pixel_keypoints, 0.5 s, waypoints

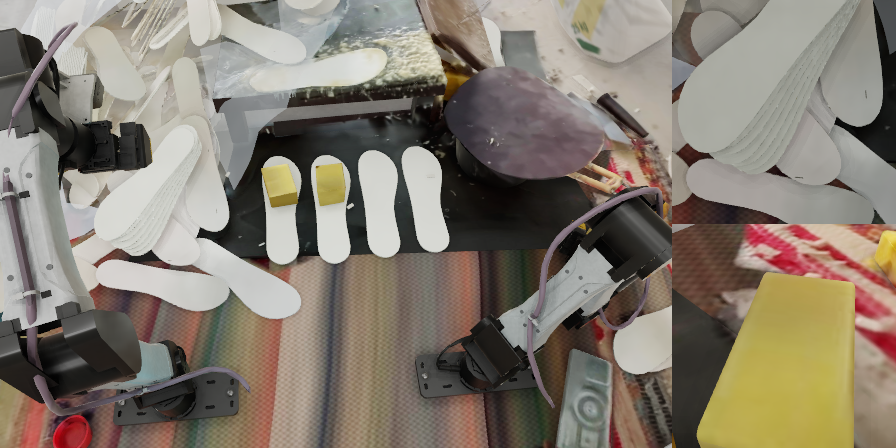R 510 26 986, 47 -52 71, 86 44 -25, 74. L -333 -95 731, -3 5 100, 99 -11 3, 94. Camera 893, -1 -51 -86

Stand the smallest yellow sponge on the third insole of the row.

R761567498742493497793527496 L225374500310394500226407500
